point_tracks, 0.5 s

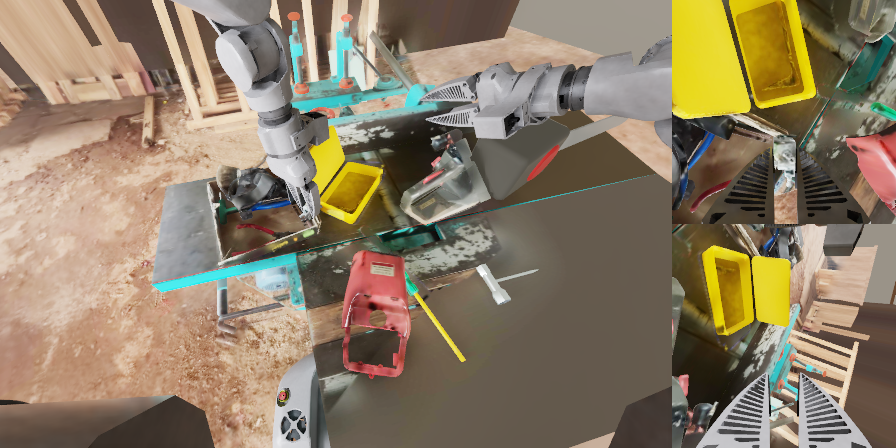R 205 -253 586, -56 -24 79, -47 -69 -55, 37. L -63 -37 643, 15 61 78, 73 46 -50, 29. Base. Head 0 54. Camera 599, -2 -59 -80
0: (486.8, 100.3, 0.491)
1: (434.6, 118.6, 0.601)
2: (427.3, 94.2, 0.570)
10: (296.1, 169.7, 0.550)
11: (316.4, 213.0, 0.631)
12: (302.4, 204.1, 0.656)
base: (0.000, 0.000, 0.000)
head: (0.000, 0.950)

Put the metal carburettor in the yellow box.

0: (486.7, 100.3, 0.491)
1: (434.6, 118.7, 0.601)
2: (427.2, 94.0, 0.570)
10: (327.6, 160.0, 0.569)
11: (339.3, 199.3, 0.660)
12: (332.6, 196.6, 0.669)
base: (0.000, 0.000, -0.001)
